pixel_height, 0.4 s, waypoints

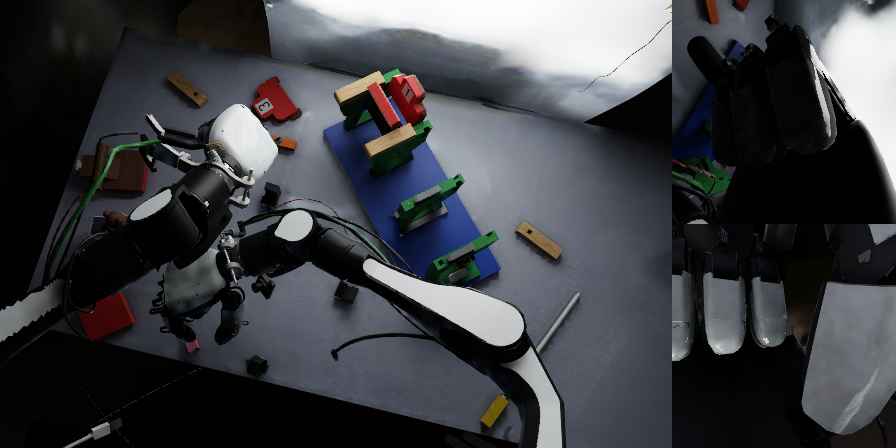R -203 880 44, -6 38 -92, 100 9 -3, 28, tips 44 101 71, 47 46 76, 26 78 11, 41 75 -2, 54 74 -18. L -171 783 280, -4 99 -14, 57 14 81, 36, tips 39 -102 76, 40 -39 79, 23 -72 15, 36 -75 1, 52 -72 -12. Camera 985, 0 97 24, 100 0 0

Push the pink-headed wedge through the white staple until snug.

R209320069553477500506i500500500 L221170202500500500498t500500500i500500500
